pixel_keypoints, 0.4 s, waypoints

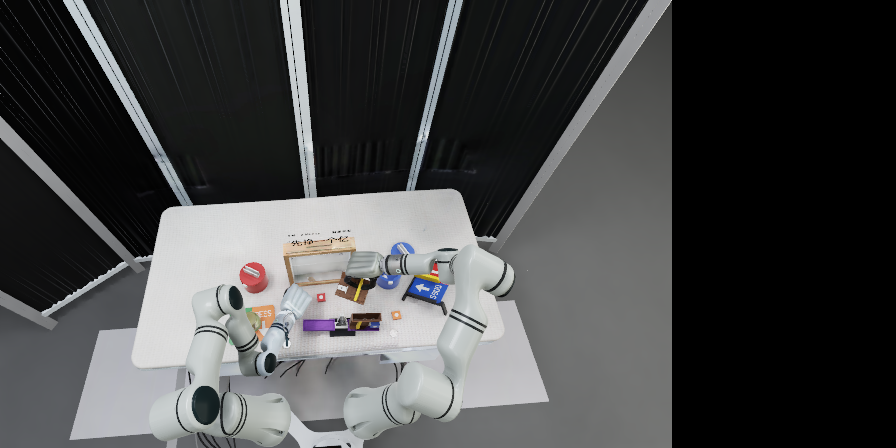R 72 192 1154, -8 87 49, -96 -20 20, 7, tips -13 101 101, -31 110 130, -29 87 77, -41 86 60, -60 81 54. L -136 279 1269, -3 54 84, 57 -68 45, 34, tips 18 93 114, 42 121 139, 36 84 80, 49 85 63, 64 81 53. Camera 1233, -1 -55 -83

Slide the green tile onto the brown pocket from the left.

R528546500526595501521593499i500499500l500500500 L462609495465614500454637497t500500499i500500500l500500500
